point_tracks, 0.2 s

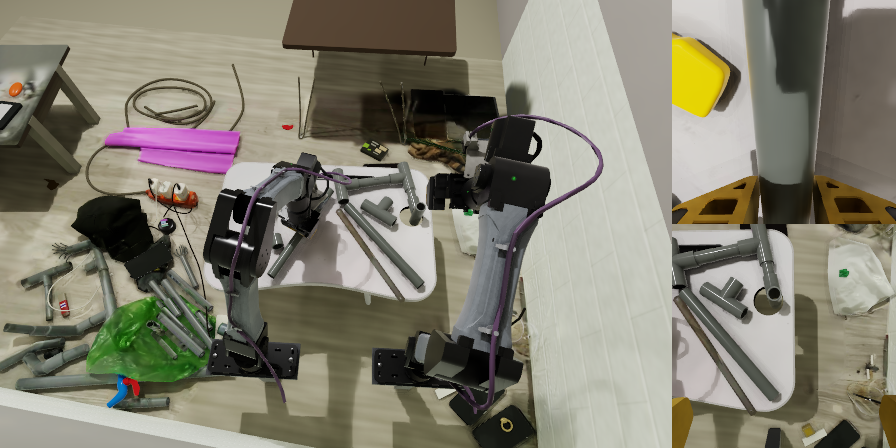R 244 -53 737, 2 -1 100, 100 4 -2, 93. L -91 17 1032, 0 48 88, 87 44 -24, 23. Camera 946, -1 -48 -88
0: (486.0, 191.9, 0.617)
1: (433.5, 195.2, 0.739)
2: (492.8, 197.5, 0.736)
10: (298.2, 206.8, 0.927)
11: (308.8, 233.7, 1.027)
12: (295.3, 226.7, 1.037)

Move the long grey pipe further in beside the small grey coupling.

10: (298.0, 208.1, 0.943)
11: (304.9, 232.9, 1.045)
12: (298.7, 229.8, 1.050)
